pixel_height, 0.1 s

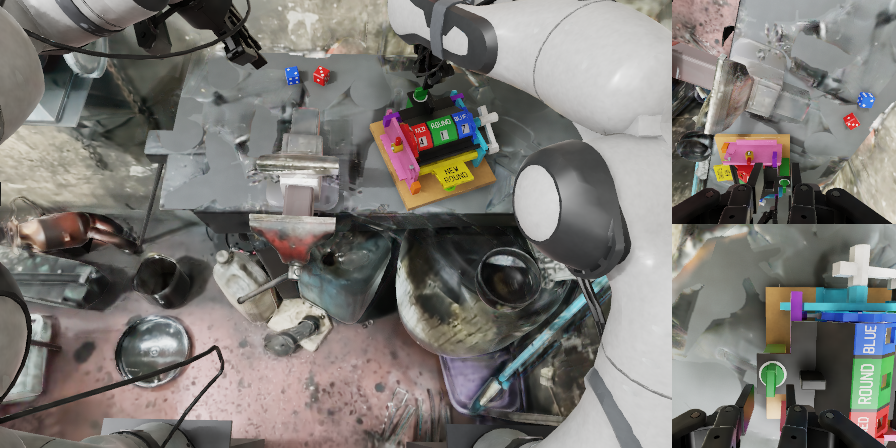R 187 771 653, 0 100 0, 34 0 -94, 30. L -127 592 548, 38 92 13, -33 1 94, 27. Camera 922, 1 92 39, 100 -1 0

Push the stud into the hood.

R425077152500501500501 L244057334497499505499
